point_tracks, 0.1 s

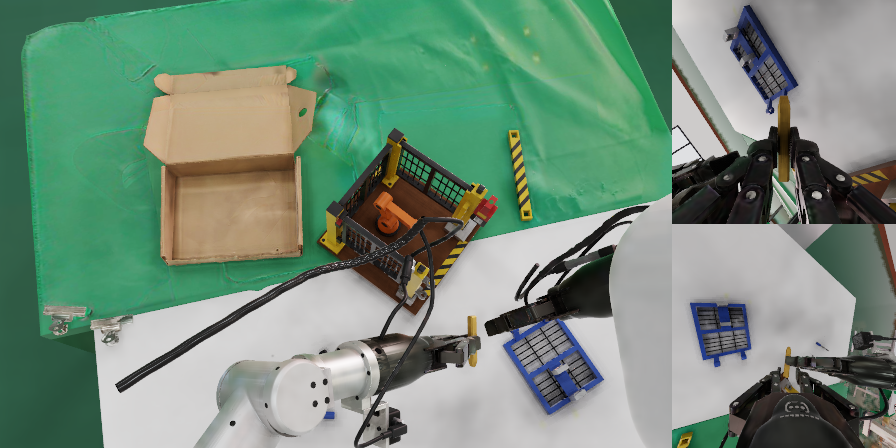R 242 146 838, -55 39 74, -77 11 -63, 30. L 204 181 877, 75 -1 66, -66 1 75, 10. Camera 988, 0 -33 -94
0: (570.8, 299.7, 0.750)
1: (510.9, 320.0, 0.854)
2: (490.6, 327.4, 0.822)
10: (418.0, 354.7, 0.798)
11: (461.0, 340.4, 0.889)
12: (477.6, 343.3, 0.866)

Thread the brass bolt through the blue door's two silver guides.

0: (570.8, 299.6, 0.750)
1: (511.0, 319.8, 0.854)
2: (490.6, 327.4, 0.822)
10: (420.2, 363.3, 0.795)
11: (466.8, 346.3, 0.881)
12: (477.6, 347.4, 0.866)
